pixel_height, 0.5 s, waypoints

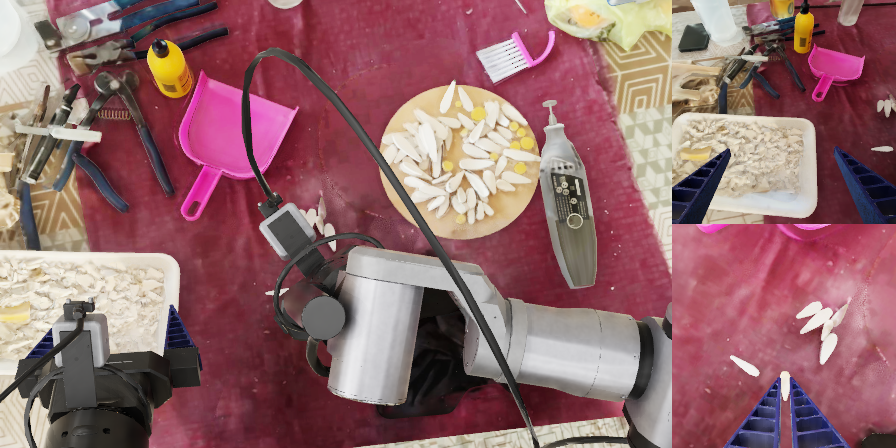R -19 1015 160, -24 92 30, 79 0 62, 10. L -218 921 110, -7 59 80, 100 3 7, 103. Camera 1028, 0 98 22, 100 0 0

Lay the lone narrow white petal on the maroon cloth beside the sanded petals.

R318282012500500500515
